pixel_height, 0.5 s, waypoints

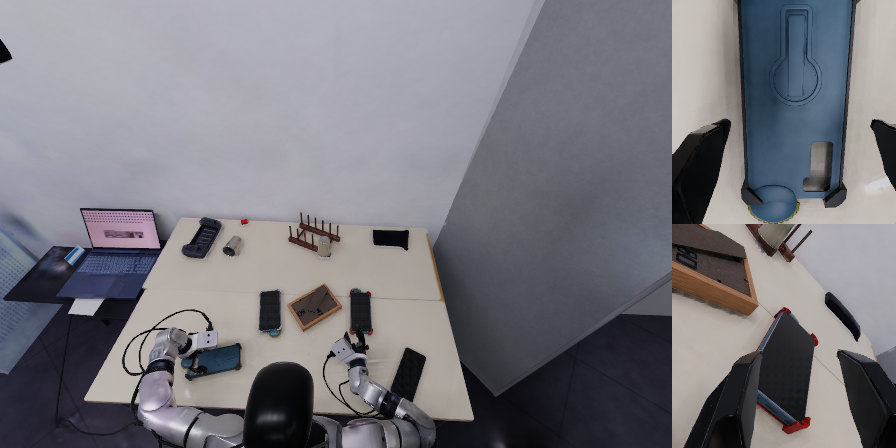R 76 944 431, -9 17 98, 71 -68 19, 45. L -394 977 357, 31 95 6, 23 -1 -97, 82. Camera 1036, 2 71 70, 100 -2 0

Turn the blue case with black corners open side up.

R352331092500500500501 L207361041519501512501
